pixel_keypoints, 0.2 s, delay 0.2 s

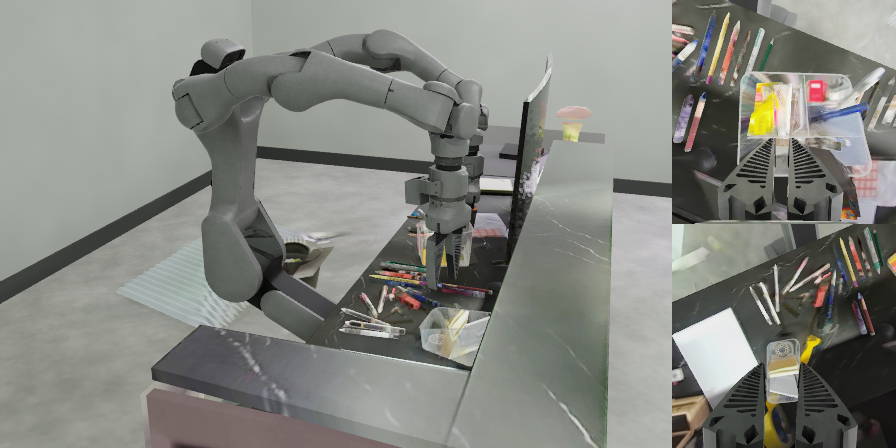R 223 111 1552, 1 94 34, 67 -26 69, 60. L 345 39 2033, 0 94 34, 0 -34 94, 23. Base. Camera 797, 0 -94 -34

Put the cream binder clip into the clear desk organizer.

R608499500594589499618569502 L627465502623524500625530504 B500500500
